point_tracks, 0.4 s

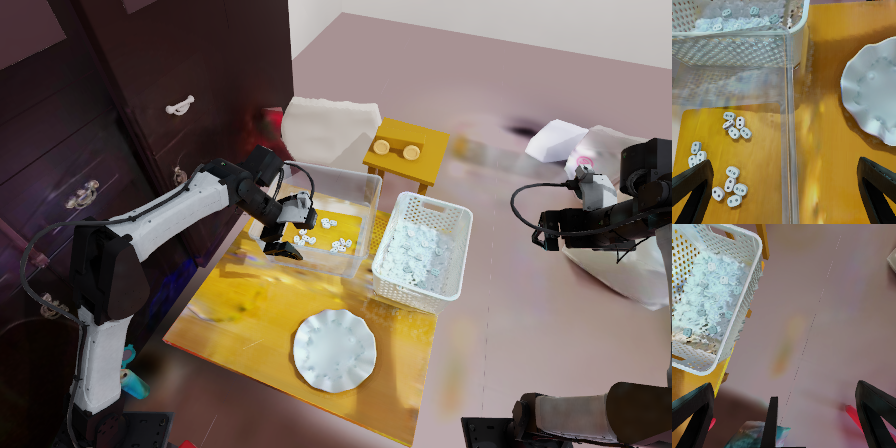R 421 25 641, -2 21 98, 100 1 2, 98. L -75 30 800, 63 52 57, -22 83 -52, 98. Camera 812, 3 -65 -76
0: (616.2, 223.9, 0.524)
1: (532.1, 237.1, 0.640)
2: (595.3, 237.8, 0.642)
10: (264.2, 208.7, 0.731)
11: (296.3, 259.7, 0.769)
12: (309.9, 216.2, 0.830)

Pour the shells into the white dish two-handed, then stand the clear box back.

10: (270.6, 220.5, 0.764)
11: (301.8, 265.3, 0.807)
12: (312.6, 229.5, 0.859)
